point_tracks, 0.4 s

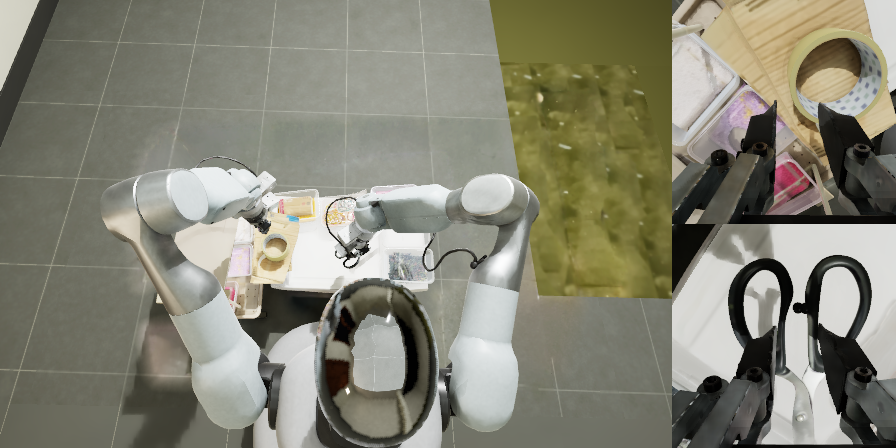R 50 100 1237, -15 44 88, -59 -76 27, 25. L -232 19 1162, -1 35 94, 75 62 -22, 26. Camera 1288, 1 -35 -94
0: (358.4, 239.3, 1.131)
1: (355.0, 259.0, 1.231)
2: (346.9, 248.5, 1.244)
10: (255.3, 215.8, 1.049)
11: (267.8, 234.5, 1.157)
12: (257.5, 225.5, 1.167)

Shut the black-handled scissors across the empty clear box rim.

0: (373.8, 233.7, 1.138)
1: (368.5, 251.4, 1.240)
2: (363.9, 247.6, 1.245)
10: (255.3, 215.8, 1.049)
11: (267.8, 234.6, 1.157)
12: (257.4, 225.5, 1.167)
